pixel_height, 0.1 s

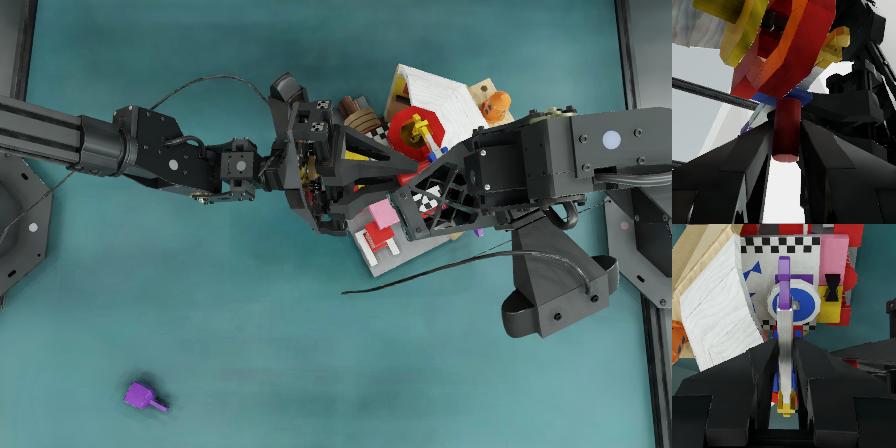R 129 532 152, -3 98 19, -91 5 -41, 7. L 80 548 169, 97 -22 -4, -18 -87 46, 13. Camera 784, 3 98 21, 100 -3 0

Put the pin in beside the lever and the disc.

R456185252500499500523 L401173236500500500487
